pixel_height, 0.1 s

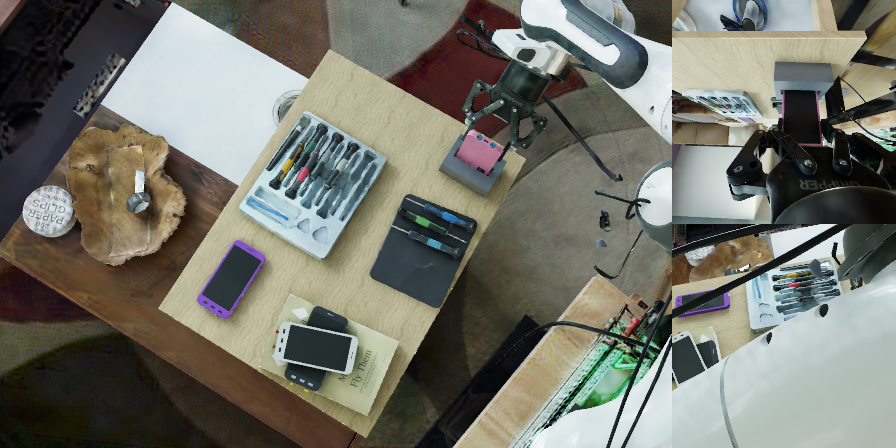R 262 1304 456, -43 63 -65, 83 0 -55, 67. Camera 1643, 0 97 24, 100 0 0

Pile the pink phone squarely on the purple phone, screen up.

R476146386508500494459
